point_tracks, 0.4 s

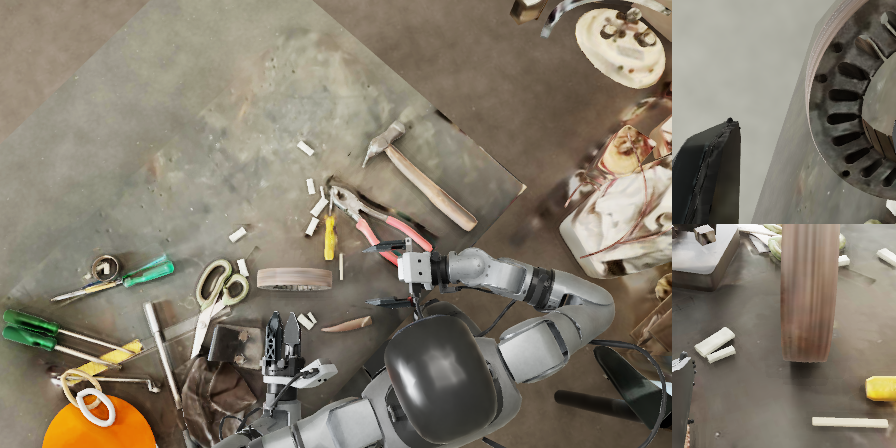R 59 88 1279, -96 10 26, -6 -98 17, 79. L -85 156 1246, 2 -99 14, 43 14 89, 49. Camera 1385, 0 -17 -99
0: (441.4, 270.2, 1.248)
1: (372.7, 305.3, 1.270)
2: (368.9, 247.2, 1.287)
10: (282.4, 392.9, 1.229)
11: (294.4, 319.1, 1.277)
12: (273.9, 318.1, 1.215)

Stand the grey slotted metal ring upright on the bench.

done
